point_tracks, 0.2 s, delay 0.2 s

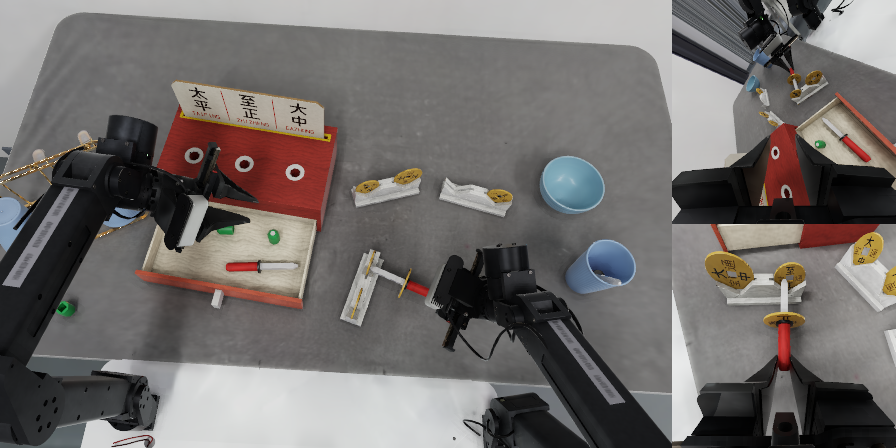R 177 128 850, -47 6 88, 42 -86 28, 16. L -137 -23 722, 82 16 55, -42 82 39, 32. Camera 876, 2 -38 -92
0: (485.5, 301.3, 0.744)
1: (431.8, 305.0, 0.845)
2: (439.1, 286.6, 0.855)
10: (164.5, 193.5, 0.656)
11: (239.5, 222.9, 0.732)
12: (251.4, 194.4, 0.711)

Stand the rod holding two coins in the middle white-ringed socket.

0: (474.6, 293.9, 0.745)
1: (424.1, 292.7, 0.849)
2: (428.4, 282.6, 0.854)
10: (164.6, 193.6, 0.656)
11: (239.3, 223.5, 0.732)
12: (251.6, 194.1, 0.711)
